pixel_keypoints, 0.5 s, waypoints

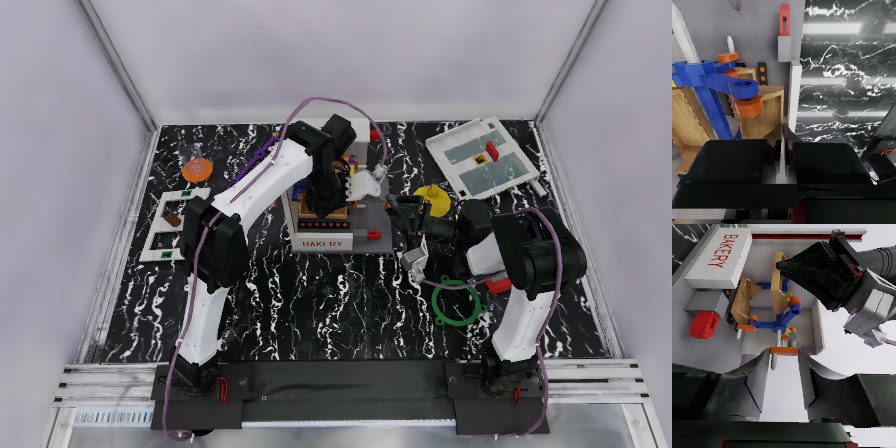R 124 -39 974, -96 -22 18, -4 -52 -86, 40. L -27 -25 972, 27 50 82, 0 86 -52, 3. Camera 959, -1 -52 -86

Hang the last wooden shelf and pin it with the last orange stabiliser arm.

R597487499544475483544467518 L471438500488488502488479498
